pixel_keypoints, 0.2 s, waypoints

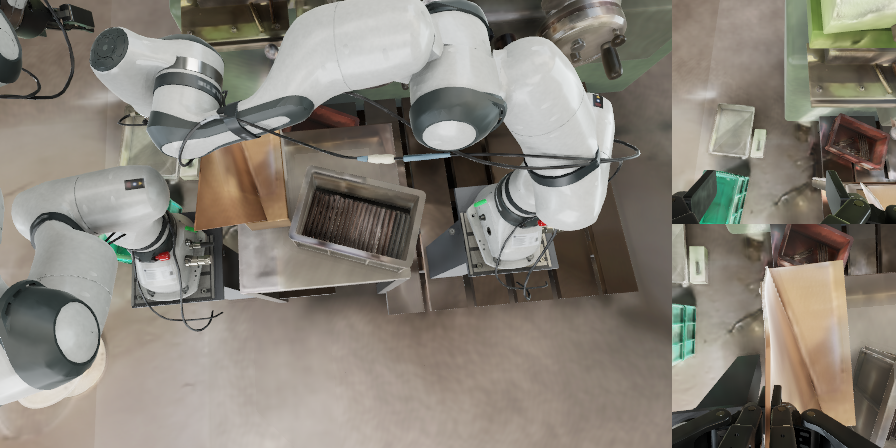R -287 -182 914, 10 18 98, 100 -2 -10, 7. L -513 -373 781, -1 -25 97, 100 -8 -1, 89. Camera 1126, -1 -23 -97

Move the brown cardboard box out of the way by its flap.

R347356496369390495377389495
